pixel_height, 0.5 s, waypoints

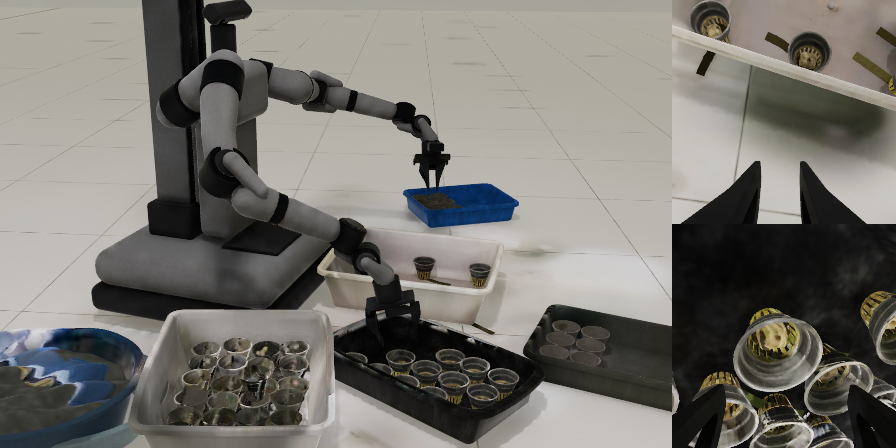R 133 794 1469, 22 97 -10, 97 -23 -3, 69. L 280 670 2146, 1 82 -58, -100 0 -2, 22. Camera 893, 0 34 94, 100 0 0

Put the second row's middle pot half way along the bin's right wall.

R402364042501500500501 L433187223500500500501
